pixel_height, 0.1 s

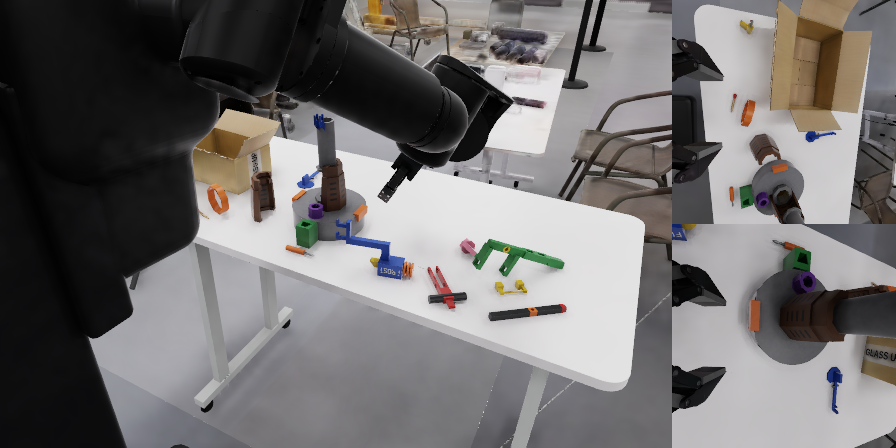R 117 524 1003, -40 87 30, 45 -10 89, 68. L -365 382 1060, 38 88 28, 82 -18 -55, 68. Camera 631, 0 52 85, 100 1 0

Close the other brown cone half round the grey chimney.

R390189107500500500501 L173122246501505500506
